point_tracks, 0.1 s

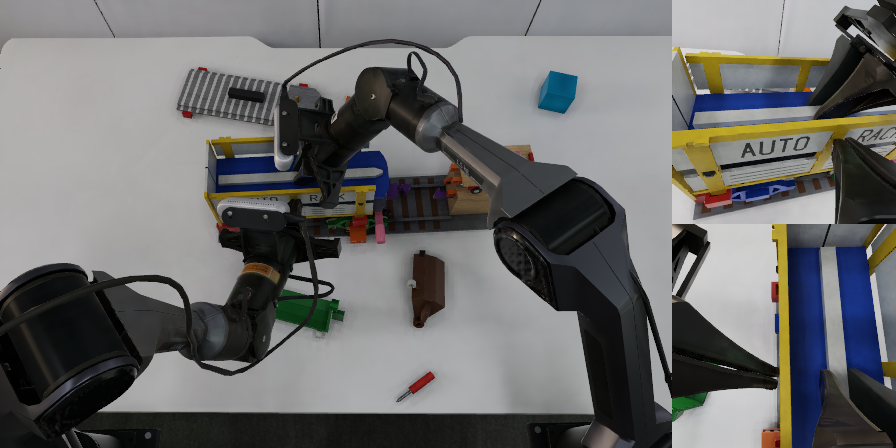R -51 -76 808, -50 35 79, -6 -92 38, 14. L -59 -21 775, 23 -66 72, 97 8 -23, 0. Camera 845, -1 -38 -92
0: (343.3, 134.0, 0.713)
1: (302.3, 183.3, 0.801)
2: (301.6, 163.1, 0.814)
10: (267.9, 269.7, 0.689)
11: (301.1, 209.4, 0.773)
12: (287.7, 208.4, 0.778)

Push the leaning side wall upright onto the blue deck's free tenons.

0: (343.2, 134.0, 0.713)
1: (302.1, 179.1, 0.804)
2: (301.7, 167.2, 0.812)
10: (268.5, 270.1, 0.689)
11: (301.7, 209.4, 0.772)
12: (288.3, 208.4, 0.777)
